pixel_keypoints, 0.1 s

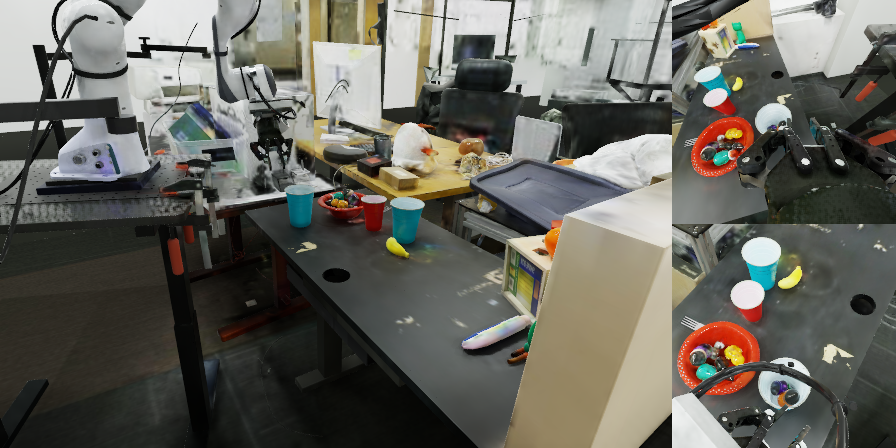R -183 -182 1311, 25 87 -43, -96 15 -25, 37. Camera 548, 1 -91 -40

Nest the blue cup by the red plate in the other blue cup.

R436373504452415502437417502
